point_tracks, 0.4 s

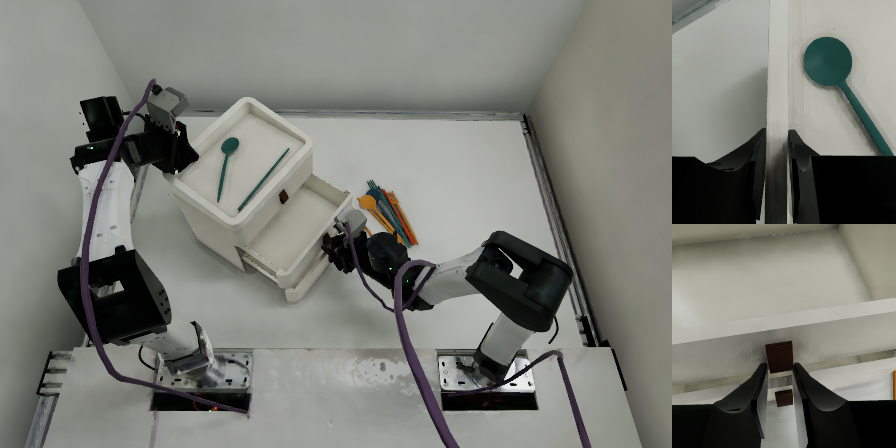R -14 46 967, -72 -43 55, 67 -63 39, 17. L -308 -152 887, 47 -35 81, 83 49 -28, 16. Camera 964, 2 -50 -87
0: (369.5, 269.5, 0.902)
1: (324.2, 249.3, 0.960)
2: (335.3, 238.8, 0.975)
10: (142.1, 165.4, 0.790)
11: (196.4, 155.6, 0.882)
12: (184.0, 148.1, 0.892)

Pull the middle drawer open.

0: (376.6, 273.5, 0.894)
1: (333.0, 249.8, 0.954)
2: (338.9, 244.1, 0.961)
10: (142.1, 165.5, 0.790)
11: (193.7, 154.0, 0.884)
12: (186.8, 149.8, 0.890)
